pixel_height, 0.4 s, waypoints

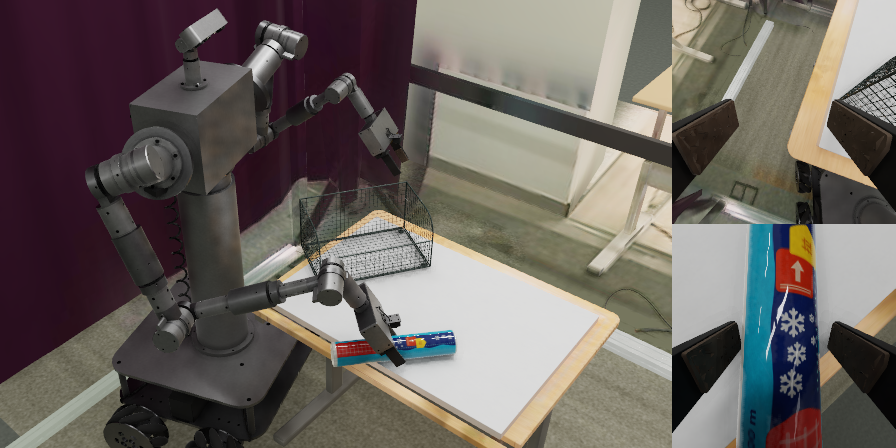R 139 1238 1288, 50 87 7, 15 -1 -99, 78. L 193 1122 1960, 54 81 -21, -34 -1 -94, 78. Camera 1270, 0 56 83, 100 0 0

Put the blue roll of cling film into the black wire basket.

R395349028501501500452 L400164149
